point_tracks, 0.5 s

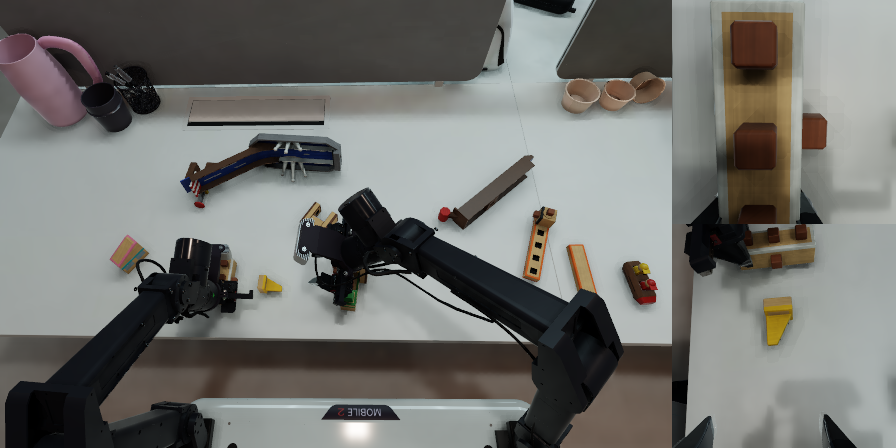R -37 83 784, -66 32 68, 10 -86 50, 55. L -241 154 874, 6 20 98, 100 2 -7, 31. Camera 865, -4 -46 -89
0: (361.4, 250.9, 0.703)
1: (313.9, 286.8, 0.765)
2: (319.0, 250.4, 0.803)
10: (199.3, 295.3, 0.757)
11: (233.2, 297.6, 0.872)
12: (209.3, 296.9, 0.876)

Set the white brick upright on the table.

0: (357.4, 253.3, 0.702)
1: (312.1, 288.9, 0.769)
2: (315.1, 251.7, 0.802)
10: (200.4, 296.8, 0.764)
11: (226.2, 299.2, 0.880)
12: (217.0, 298.9, 0.881)
